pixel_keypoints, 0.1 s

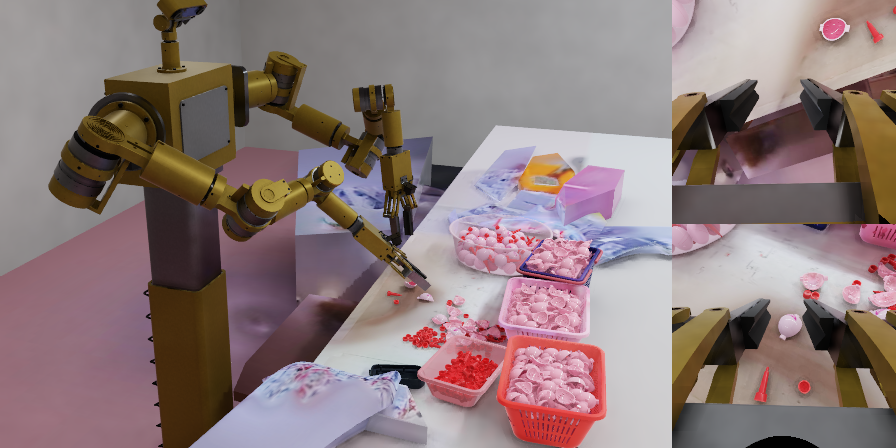R 217 142 1978, 74 61 29, 9 34 -94, 35. L 181 28 2137, 11 96 26, -64 27 -72, 45. Camera 862, 0 -94 -34

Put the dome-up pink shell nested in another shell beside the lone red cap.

R552543499585580497588591501 L562451500558521499574509501
